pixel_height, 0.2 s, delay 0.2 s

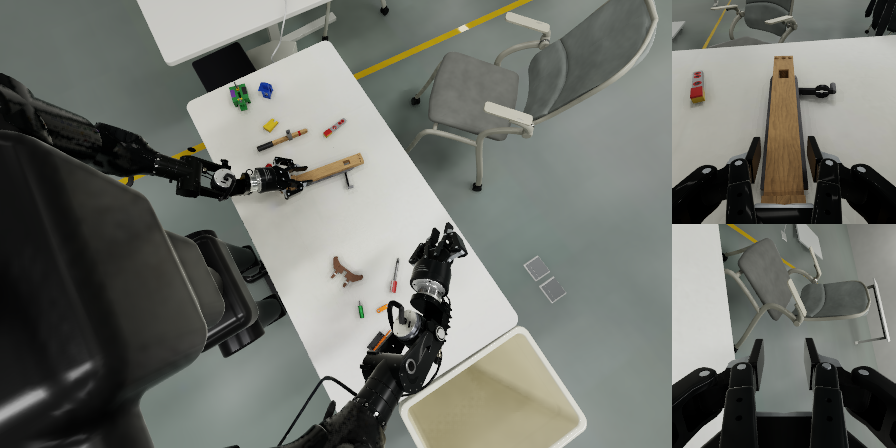R 252 621 133, 41 41 82, 55 -82 13, 35. L -95 806 356, 84 45 31, 34 1 -94, 48. Camera 846, 0 97 23, 100 0 0

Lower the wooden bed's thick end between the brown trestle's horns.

R442231225500500500499 L308175040500500500501
